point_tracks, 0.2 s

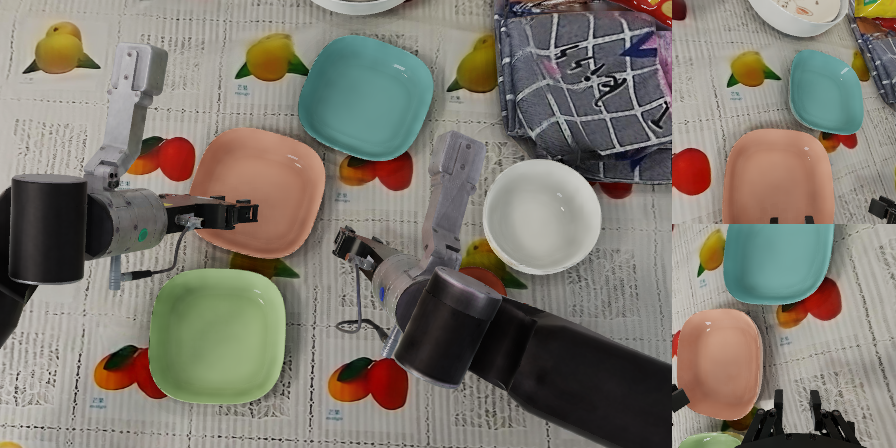R 28 20 951, -23 -25 94, 88 35 31, 25. L -114 -18 943, 46 -10 88, 88 13 -45, 25. Camera 981, 0 -28 -96
0: (395.7, 277.3, 0.839)
1: (343.8, 235.2, 0.944)
2: (381.2, 249.9, 0.958)
10: (154.4, 216.9, 0.837)
11: (245.3, 209.3, 0.933)
12: (209.7, 203.9, 0.953)

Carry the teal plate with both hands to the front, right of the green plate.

0: (414.5, 244.3, 0.845)
1: (361.7, 204.4, 0.950)
2: (399.1, 220.0, 0.965)
10: (170.5, 183.4, 0.842)
11: (258.9, 179.9, 0.938)
12: (223.0, 174.7, 0.959)
